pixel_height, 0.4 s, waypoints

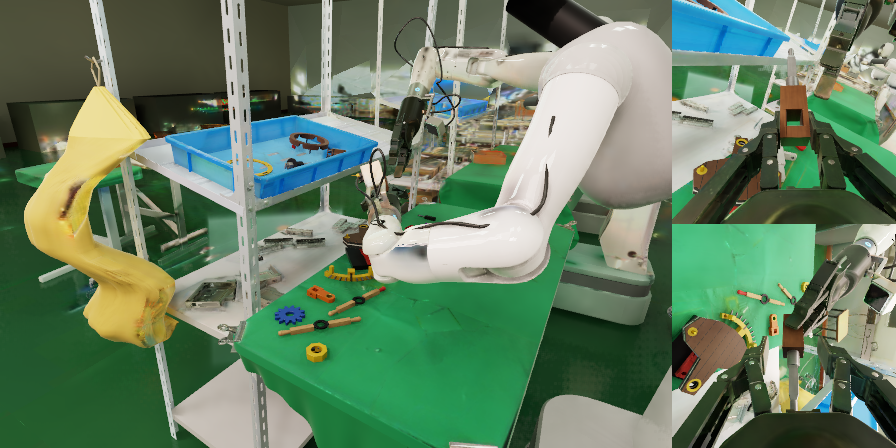R 163 246 1080, -29 66 -69, -37 -75 -55, 53. L 129 292 1031, 11 0 99, 93 -35 -10, 28. Camera 551, 0 35 94, 100 0 0

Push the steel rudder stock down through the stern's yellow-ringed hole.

R395169305500500500499 L389190259503502499486
